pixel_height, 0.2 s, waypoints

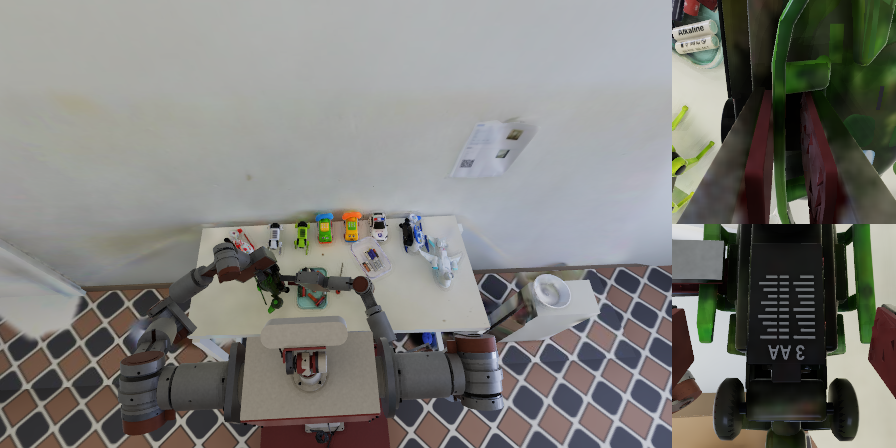R -187 1292 533, -95 27 17, 29 94 15, 66. L -262 1267 553, 30 94 15, -85 34 -41, 9. Camera 1410, 0 85 52, 100 0 0

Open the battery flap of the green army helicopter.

R287280115500500499495 L268274140499500500491
